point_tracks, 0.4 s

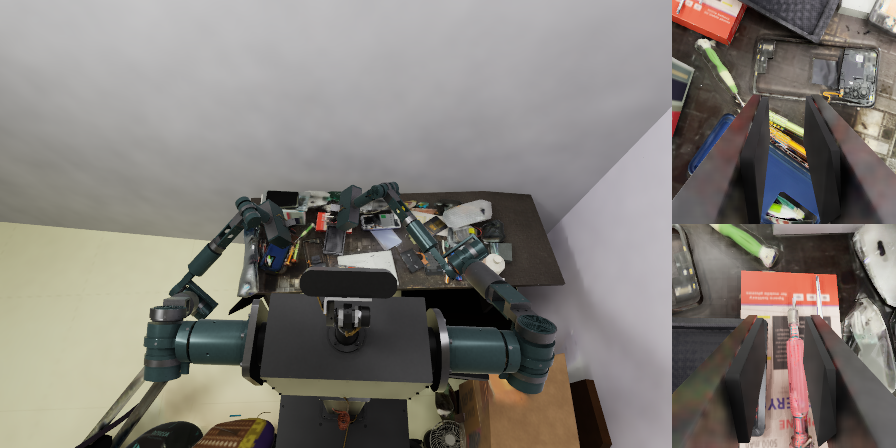R -9 -27 1422, -51 28 81, 12 -91 39, 18. L -157 41 1307, 42 35 84, 32 80 -50, 16. Camera 1274, -1 -53 -85
0: (350.2, 207.5, 1.325)
1: (333.1, 221.6, 1.415)
2: (334.3, 213.0, 1.430)
10: (274.2, 223.5, 1.207)
11: (294.1, 239.3, 1.298)
12: (291.5, 231.2, 1.316)

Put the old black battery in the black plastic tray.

0: (374.3, 217.8, 1.273)
1: (355.8, 229.3, 1.369)
2: (358.8, 221.2, 1.384)
10: (274.2, 223.4, 1.207)
11: (294.0, 239.1, 1.299)
12: (291.5, 231.2, 1.316)
